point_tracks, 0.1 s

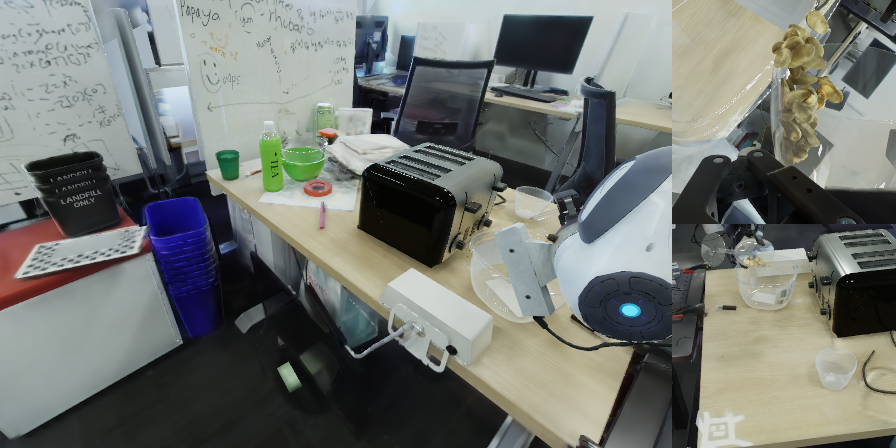R 412 7 566, 49 -19 85, -33 -94 -2, 79. Camera 468, 3 -84 -54
0: (584.2, 244.4, 0.463)
1: (581.7, 254.7, 0.567)
2: (563.7, 200.8, 0.565)

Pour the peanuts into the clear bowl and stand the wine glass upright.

0: (571.8, 245.7, 0.473)
1: (571.9, 242.1, 0.573)
2: (555.1, 212.7, 0.576)
